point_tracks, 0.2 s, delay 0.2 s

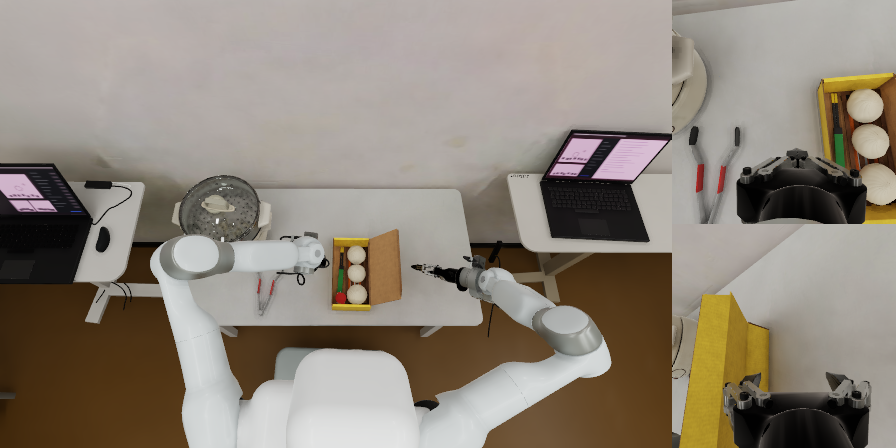R 310 167 1348, -59 -5 80, 76 30 58, 89. L -78 137 1312, 1 16 99, 100 9 -2, 0. Camera 1413, 0 -43 -90
0: (447.5, 274.6, 1.252)
1: (410.7, 266.0, 1.317)
2: (429.3, 272.7, 1.380)
10: (311.8, 260.2, 1.194)
11: (317.1, 262.5, 1.312)
12: (311.5, 262.0, 1.313)

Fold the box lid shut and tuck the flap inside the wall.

0: (447.5, 274.6, 1.252)
1: (410.7, 265.9, 1.316)
2: (429.4, 272.6, 1.380)
10: (315.3, 261.6, 1.204)
11: (320.0, 263.4, 1.322)
12: (314.5, 263.2, 1.322)
